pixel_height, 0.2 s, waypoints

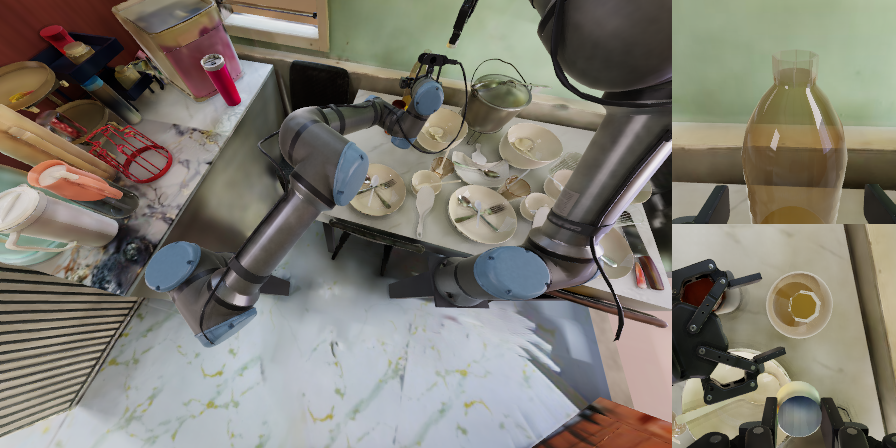R 386 339 800, 0 100 0, 51 0 86, 31. L 323 476 809, 21 35 91, 97 0 -23, 87. Camera 648, -1 92 38, 100 1 0

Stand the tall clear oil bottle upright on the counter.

R455037310500500500486 L418080169500500500501
